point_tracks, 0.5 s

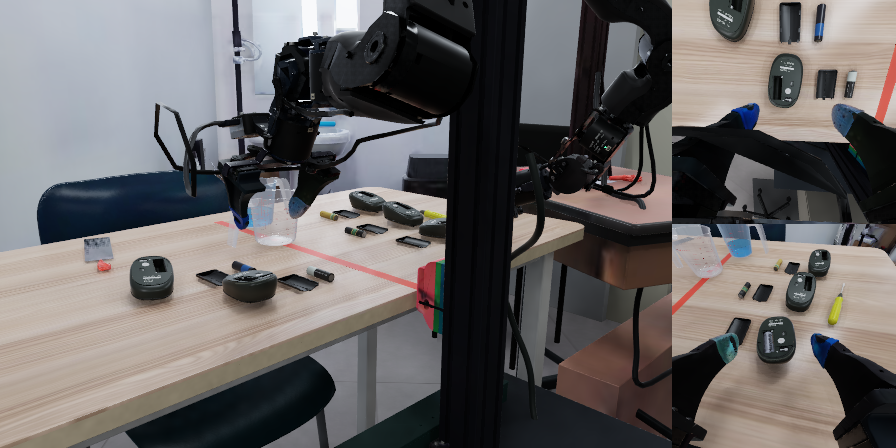R 227 -35 1057, -75 23 62, 59 -19 79, 79. L -86 -7 751, -28 82 50, 72 -17 68, 79. Camera 289, 0 -97 -24
0: (525.4, 186.7, 0.983)
1: (450.1, 209.3, 1.018)
2: (473.0, 200.2, 1.096)
10: (291.0, 134.8, 0.692)
11: (298.1, 212.9, 0.785)
12: (236.5, 225.5, 0.718)

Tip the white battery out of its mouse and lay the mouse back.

0: (526.9, 187.0, 0.981)
1: (451.3, 209.9, 1.015)
2: (474.2, 200.9, 1.094)
10: (291.1, 134.9, 0.692)
11: (298.2, 213.0, 0.785)
12: (236.4, 225.7, 0.718)
